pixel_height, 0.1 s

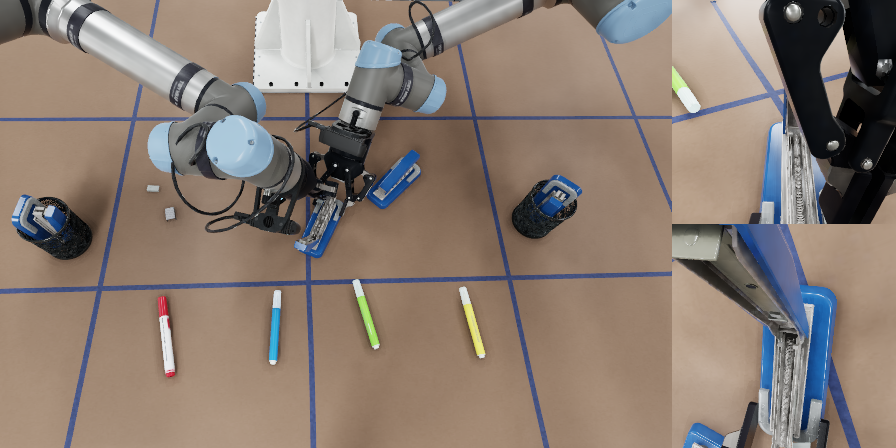R 3 745 412, 37 89 26, -91 28 32, 10. L 25 791 408, -28 70 -65, -92 0 39, 57. Camera 807, 4 91 42, 100 -5 0

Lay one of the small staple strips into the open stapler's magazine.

R327198057500505496490 L329206016500500500460
